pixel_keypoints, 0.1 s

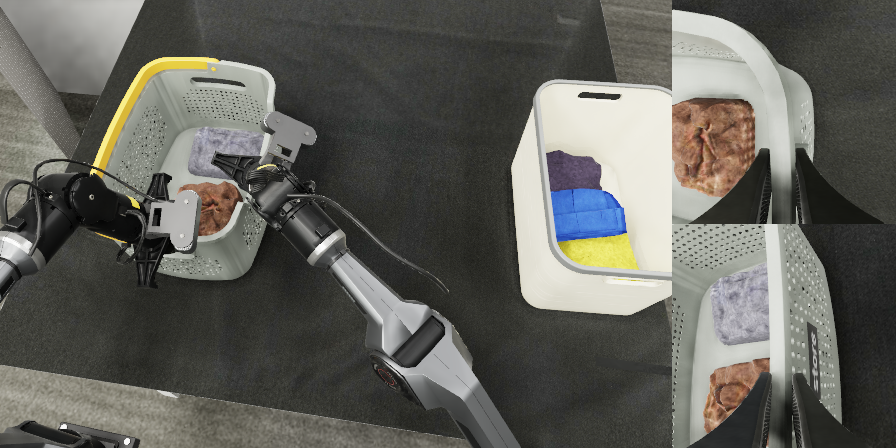R -126 -88 889, -24 -23 94, 88 36 31, 11. L -229 26 822, 34 25 91, -5 97 -25, 11. Camera 922, 0 -46 -89

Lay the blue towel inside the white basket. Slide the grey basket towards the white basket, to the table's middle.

R450436496446424506457430498 L322498502377537497379519494
